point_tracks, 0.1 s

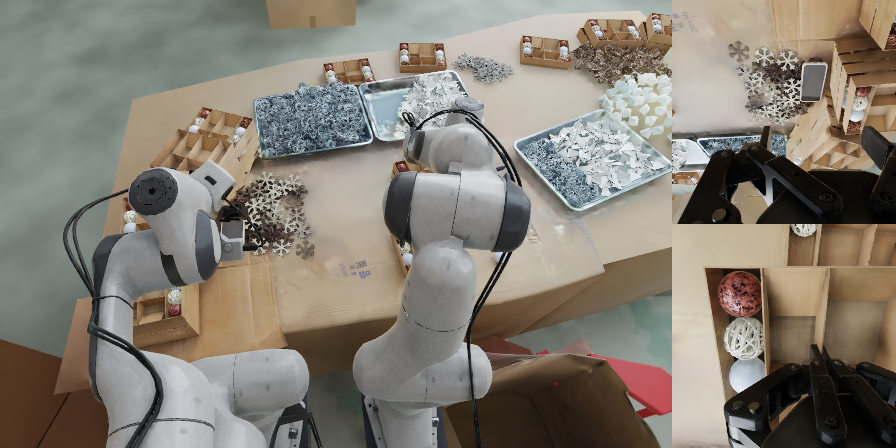R 329 -101 1222, 4 54 84, -96 25 -11, 2. L -264 -12 888, -3 10 99, -100 8 -4, 88. Camera 1125, -2 -54 -84
0: (450.2, 165.6, 1.121)
1: (445.7, 190.4, 1.224)
2: (439.1, 192.1, 1.221)
10: (202.4, 212.0, 0.768)
11: (194.6, 220.7, 0.886)
12: (242.8, 216.8, 0.890)

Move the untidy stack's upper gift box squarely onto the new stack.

0: (447.1, 156.6, 1.153)
1: (441.8, 181.7, 1.255)
2: (435.9, 183.1, 1.253)
